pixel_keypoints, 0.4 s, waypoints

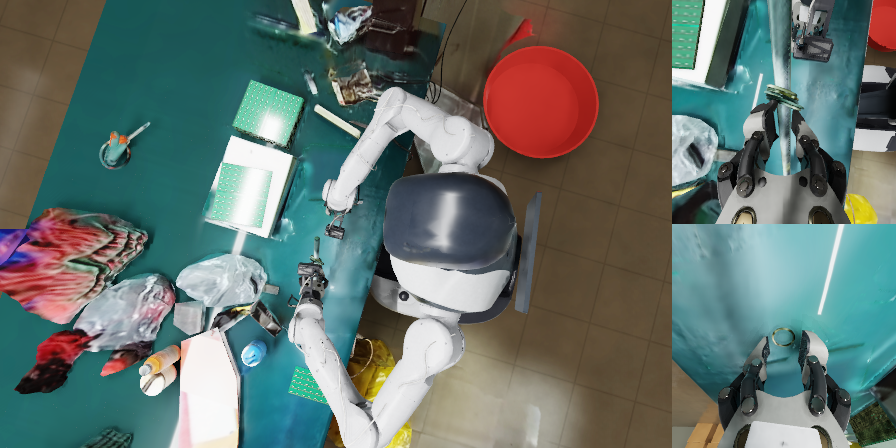R 5 -51 1500, -3 20 98, -97 -25 2, 42. L -68 148 1336, 6 -69 72, 100 8 -1, 17. Camera 1505, 0 -7 -100

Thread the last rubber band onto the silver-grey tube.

R502468500508483500496478500 L477608500484565500478564500
